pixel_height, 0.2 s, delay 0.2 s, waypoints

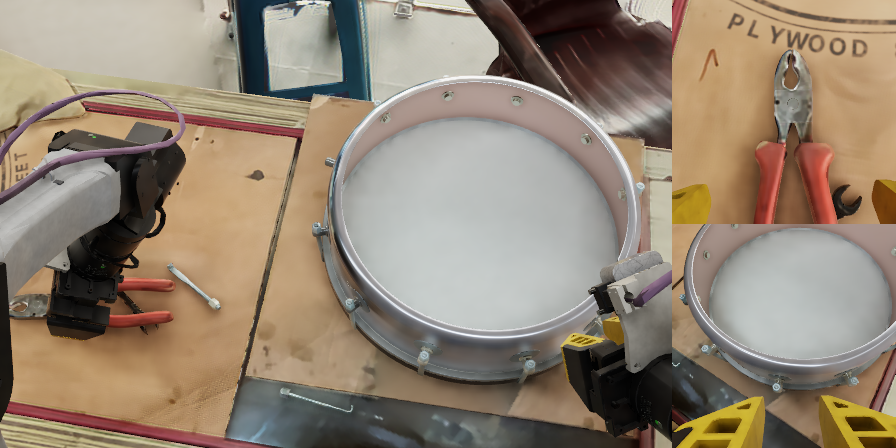R 208 663 252, -29 66 69, 92 0 39, 28. L -316 814 377, -54 84 -2, -4 0 100, 80. Camera 888, -2 87 49, 100 3 0

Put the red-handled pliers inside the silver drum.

R597339225500501500499 L081297040499501499501
